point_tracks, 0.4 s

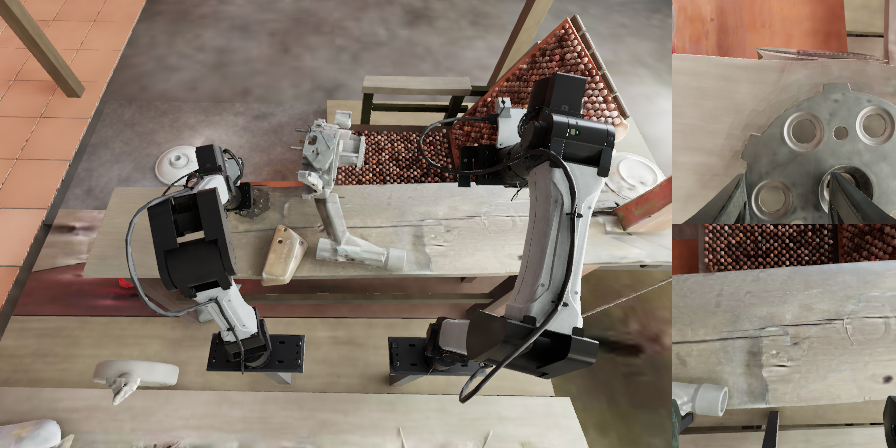R 279 -94 655, 0 -1 100, 100 2 0, 98. L -256 -62 944, 1 3 100, 100 -8 -1, 41. Camera 845, 1 -48 -88
0: (520.9, 162.0, 0.535)
1: (455.0, 172.2, 0.655)
2: (519.0, 173.5, 0.655)
10: (225.4, 195.7, 0.824)
11: (251.1, 199.8, 0.944)
12: (228.5, 201.6, 0.945)

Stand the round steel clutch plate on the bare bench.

0: (520.9, 162.0, 0.535)
1: (454.9, 172.2, 0.655)
2: (518.9, 173.5, 0.655)
10: (224.5, 193.1, 0.816)
11: (252.5, 197.2, 0.936)
12: (225.2, 199.2, 0.936)
